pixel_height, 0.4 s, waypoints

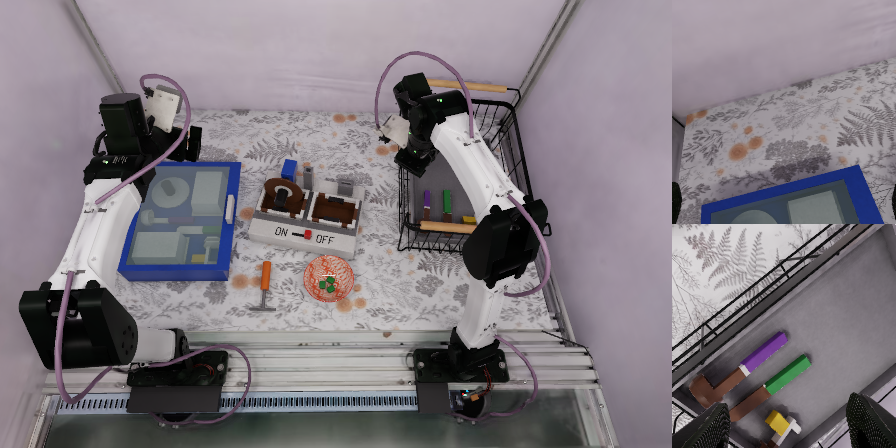R 214 710 578, 16 92 35, 57 -38 73, 51. L -307 630 587, 5 47 88, 97 19 -16, 94. Camera 937, 3 87 50, 100 -4 0

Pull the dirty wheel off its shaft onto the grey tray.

R355152230542548528501 L174125307500500500500
